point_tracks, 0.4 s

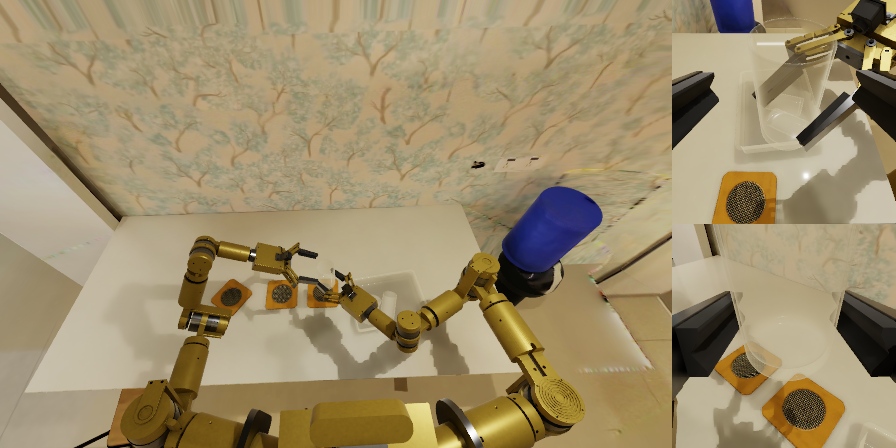R -39 196 1068, -64 -36 68, 74 -54 41, 62. L -61 158 1013, 89 25 38, 5 77 -63, 91. Camera 1281, -2 -62 -78
0: (347.0, 294.3, 0.987)
1: (316.9, 284.2, 1.051)
2: (333.5, 270.6, 1.085)
10: (285.8, 262.3, 0.967)
11: (318.9, 283.4, 0.978)
12: (318.3, 255.7, 1.048)

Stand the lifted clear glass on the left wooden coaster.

0: (344.0, 293.8, 0.982)
1: (314.9, 282.7, 1.048)
2: (329.7, 270.8, 1.078)
10: (289.3, 263.4, 0.972)
11: (322.2, 284.6, 0.982)
12: (321.6, 256.9, 1.052)
